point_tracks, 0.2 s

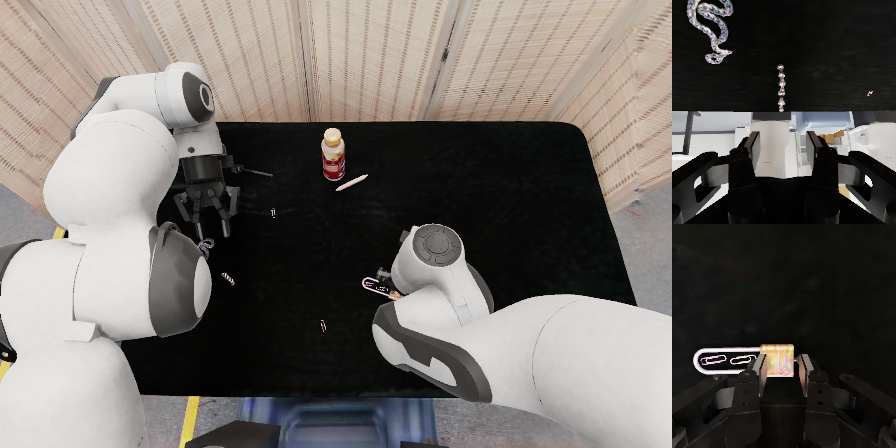R 150 152 821, 2 37 93, 93 32 -15, 30. L -261 14 776, 12 98 16, 99 -12 -1, 42. Camera 857, -2 -38 -92
0: (411.2, 278.5, 0.710)
1: (391.4, 287.0, 0.825)
2: (412.5, 294.7, 0.818)
10: (204.0, 174.3, 0.757)
11: (228.5, 228.6, 0.775)
12: (199.9, 232.2, 0.776)

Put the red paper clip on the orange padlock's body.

0: (406.5, 277.8, 0.686)
1: (386.5, 288.1, 0.800)
2: (408.7, 294.1, 0.794)
10: (204.0, 174.3, 0.757)
11: (228.5, 228.5, 0.776)
12: (200.0, 232.2, 0.776)
